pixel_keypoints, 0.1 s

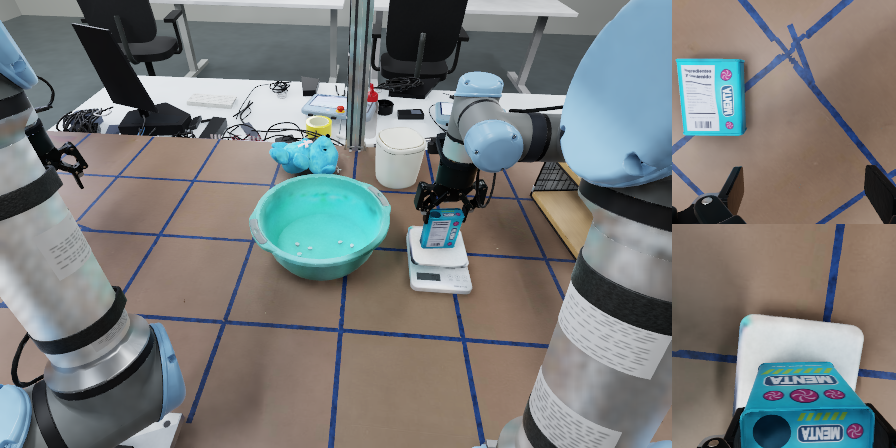R 245 -8 856, -1 74 67, 100 -4 5, 83. L -611 -62 832, -2 74 67, 69 -47 54, 87. Camera 674, 1 -74 -67

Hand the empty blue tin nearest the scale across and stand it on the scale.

R619424491584491492632489492 L198388500254442502197476498
